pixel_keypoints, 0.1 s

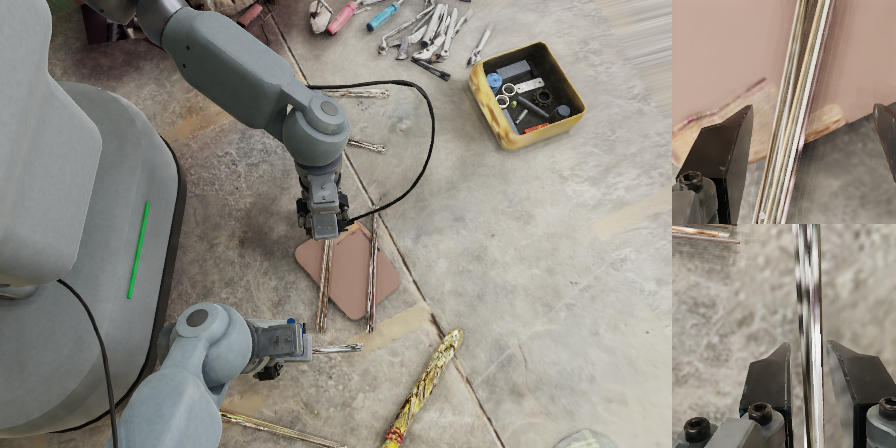R -90 228 875, 20 28 94, 7 95 -30, 16. L -21 19 964, 3 52 85, -99 12 -4, 49. Camera 979, 0 -31 -95

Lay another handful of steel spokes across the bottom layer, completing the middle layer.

R438669508459668503459685509 L481436509469498506505483509
